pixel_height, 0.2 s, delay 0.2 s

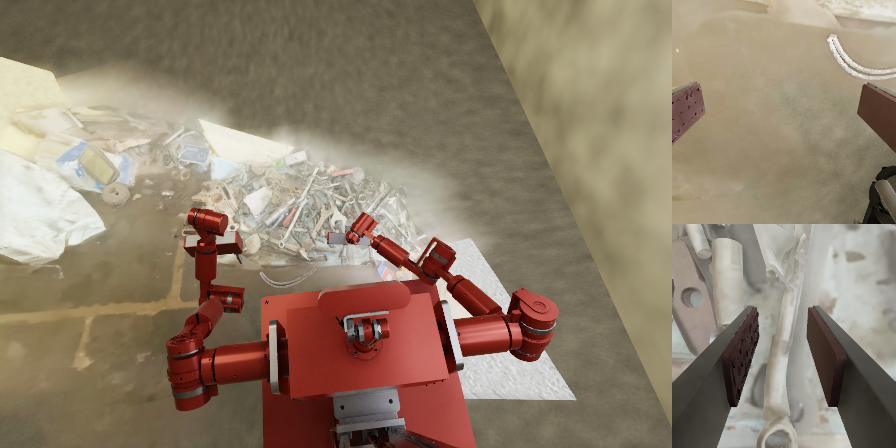R 9 1358 615, -7 92 38, 100 8 -2, 28. L -411 1173 457, -1 100 -5, 100 1 9, 94. Camera 1395, -2 89 45, 100 2 0

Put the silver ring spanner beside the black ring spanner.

R346242021500500500498 L226261222500500500500
